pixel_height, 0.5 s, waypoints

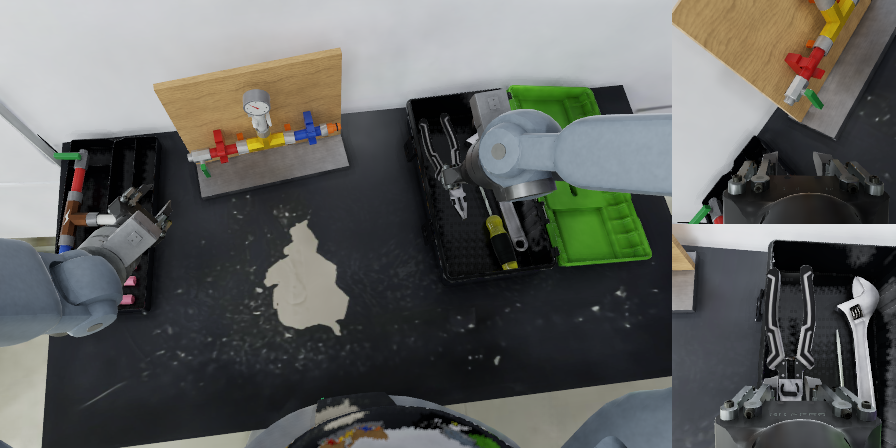R 209 821 376, -5 96 29, 98 -1 19, 28. L -308 815 348, 1 68 73, 64 55 -53, 40. Camera 940, 0 94 34, 100 0 0

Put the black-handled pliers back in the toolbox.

R462175119501503502472 L159195125500500500501
